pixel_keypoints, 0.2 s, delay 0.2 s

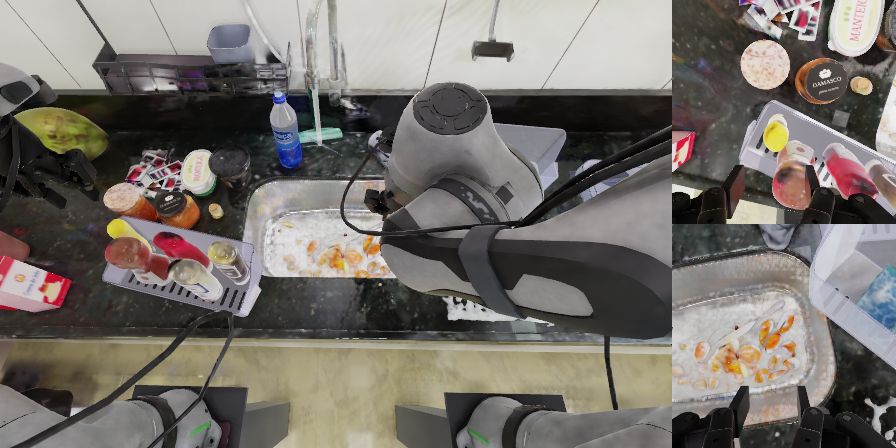R 123 -15 635, 5 28 96, 98 17 -10, 44. L -454 -46 547, 4 47 88, 97 -23 8, 53. Camera 863, -1 -47 -88

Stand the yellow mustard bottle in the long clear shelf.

R570456500544484500577493500 L177390494260454496219467493
